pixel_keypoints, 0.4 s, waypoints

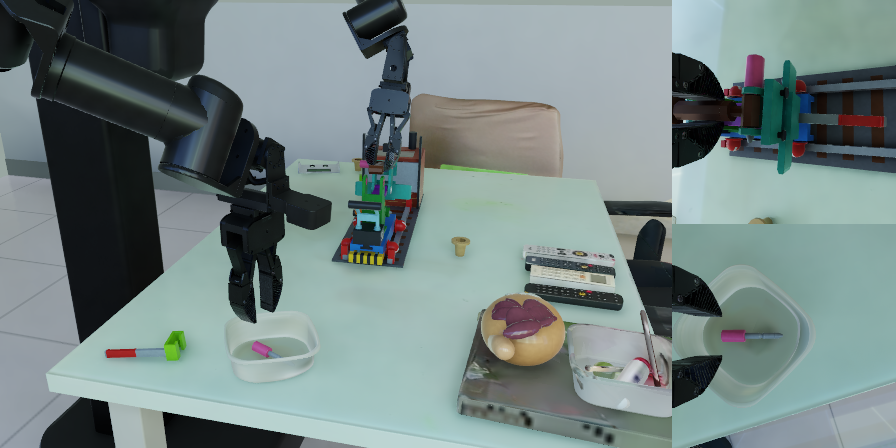R -118 129 957, 1 93 37, -56 31 -77, 37. L 93 -125 1331, -16 98 6, 97 17 -19, 19. Camera 556, 0 -93 -37

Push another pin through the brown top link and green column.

R419575526435664526408691524 L553328500549413501539411498
